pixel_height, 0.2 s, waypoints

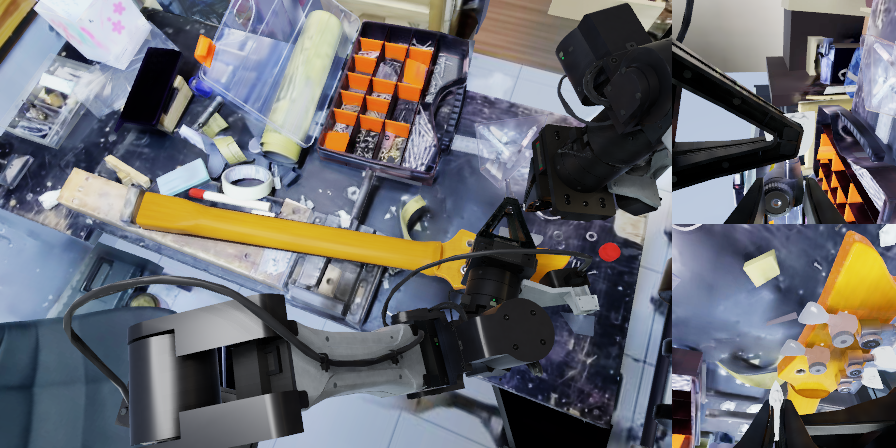R 188 548 225, -23 97 -2, -4 -3 -100, 5. L 156 553 214, 32 11 94, -2 99 -11, 20. Camera 721, -9 93 35, 100 10 0

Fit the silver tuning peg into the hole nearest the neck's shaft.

R536203173500500500520 L509213169500500499491
